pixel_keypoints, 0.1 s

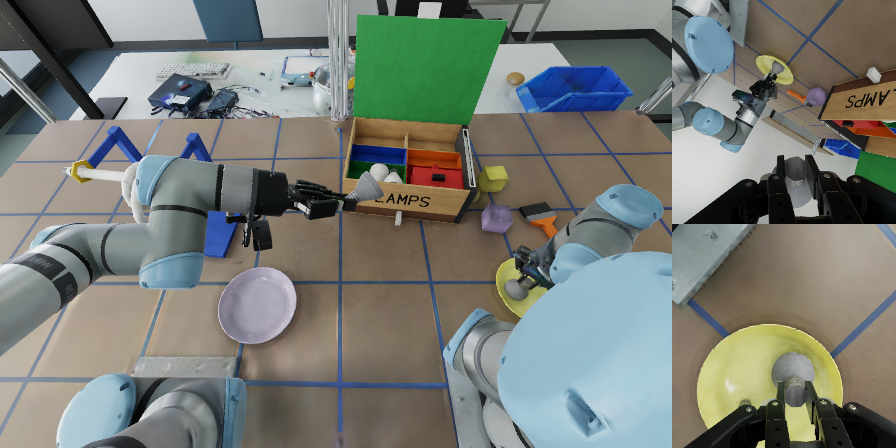R 463 139 713, 2 55 83, -70 -58 40, 22. L 20 -39 535, 94 8 33, -27 -43 86, 23. Camera 750, -2 -55 -83

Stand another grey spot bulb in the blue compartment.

R736530424707574441697565428 L445456500509464482512470519
